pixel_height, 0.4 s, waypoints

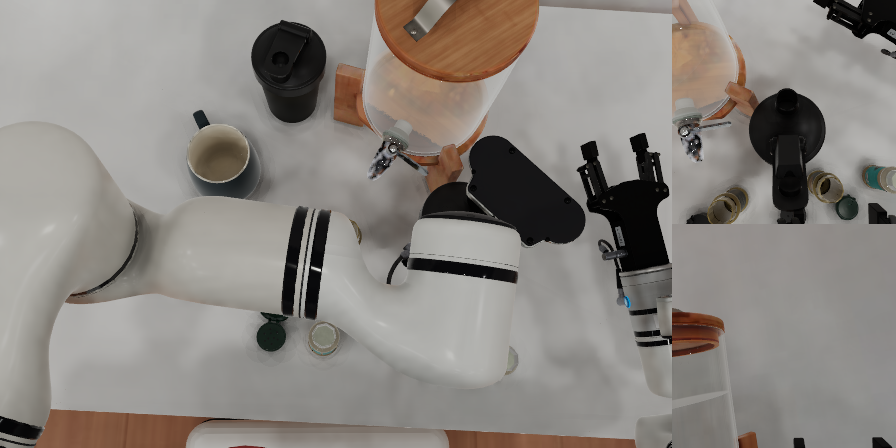R 337 708 261, -20 -11 97, 96 17 22, 59. L 126 666 99, 15 98 14, 69 0 -72, 59. Camera 865, 3 97 24, 100 -3 0

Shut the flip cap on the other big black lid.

L486243211504500497501
